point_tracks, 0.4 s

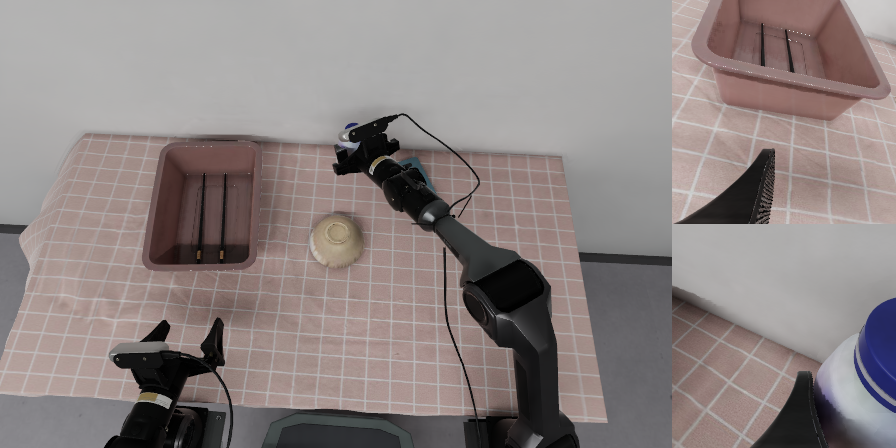R 34 -174 902, -40 -50 77, 89 -40 20, 62. L -256 182 731, 12 -65 75, 97 -7 -22, 100. Camera 877, 2 -40 -92
0: (378.1, 165.8, 0.810)
1: (335.0, 150.9, 0.894)
2: (368.4, 137.2, 0.910)
10: (160.9, 392.4, 0.642)
11: (221.6, 326.6, 0.718)
12: (160.5, 327.8, 0.744)

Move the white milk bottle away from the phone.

0: (362.6, 161.0, 0.829)
1: (324.5, 147.3, 0.915)
2: (350.2, 136.0, 0.929)
